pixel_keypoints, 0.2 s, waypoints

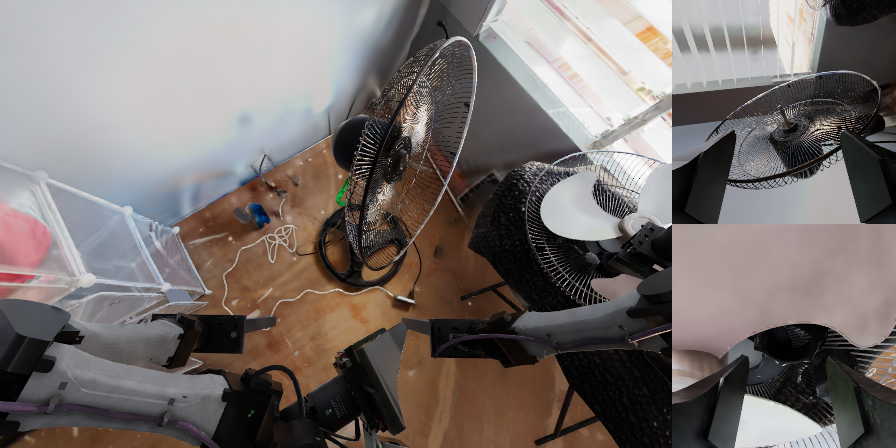R 612 73 656, 21 53 82, -76 62 -21, 63. L 81 168 455, 87 -40 28, -13 38 92, 87. Camera 726, -2 -27 -96

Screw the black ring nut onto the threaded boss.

R818510512795534510772574507 L483733499545670500566666500
